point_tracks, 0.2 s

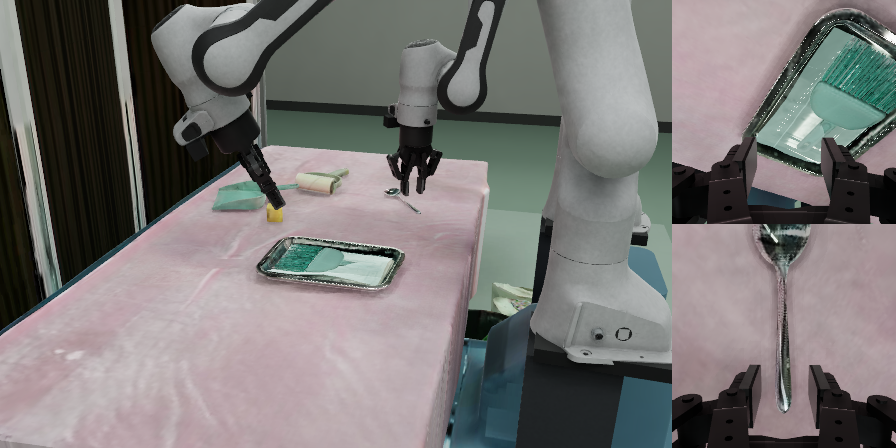R 179 -87 1595, -1 91 41, 93 -14 34, 30. L -107 -51 1168, 44 78 45, -25 -37 89, 40. Camera 582, -1 -92 -38
0: (415.8, 137.2, 1.545)
1: (403.2, 188.1, 1.586)
2: (422.3, 185.4, 1.603)
10: (237.9, 135.3, 1.114)
11: (270.4, 188.4, 1.194)
12: (276.4, 200.1, 1.141)

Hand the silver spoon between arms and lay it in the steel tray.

0: (415.6, 138.9, 1.546)
1: (403.1, 189.7, 1.587)
2: (422.2, 187.0, 1.604)
10: (237.9, 135.4, 1.114)
11: (270.4, 188.3, 1.194)
12: (276.4, 200.0, 1.141)
